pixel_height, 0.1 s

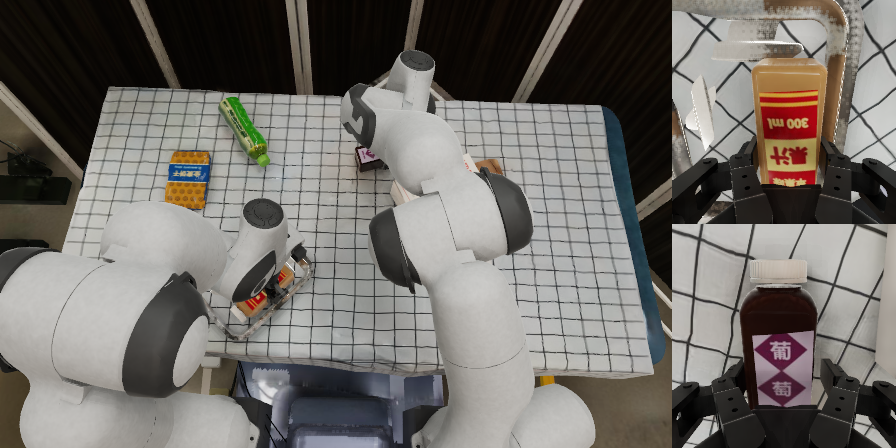R 112 1095 657, -13 99 -5, 27 -2 -96, 62. L -172 1091 303, -14 98 -13, 71 0 -71, 49. Camera 1133, -1 92 39, 100 1 0

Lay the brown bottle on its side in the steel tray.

R382152037502500501459 L263287037499498500513
